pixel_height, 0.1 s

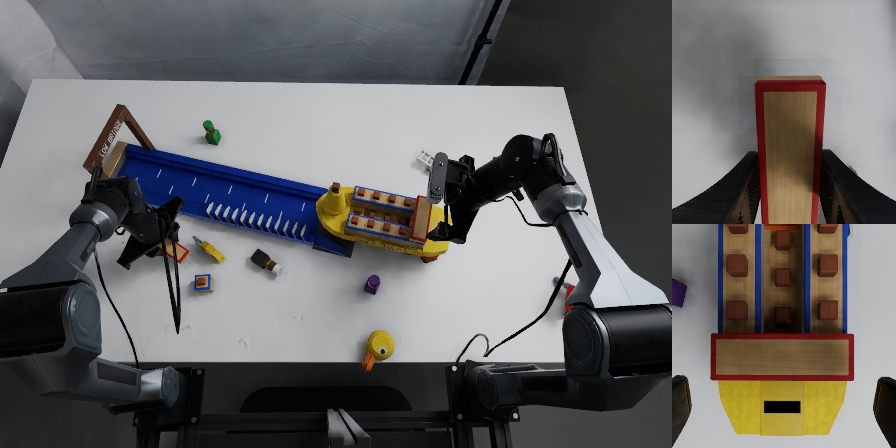R 206 689 314, -35 93 7, 23 2 97, 99. L -335 803 284, 1 100 -1, 54 0 84, 31. Camera 851, 2 92 38, 100 -2 0

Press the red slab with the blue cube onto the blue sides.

R438211162500500500501 L165243051501501500469
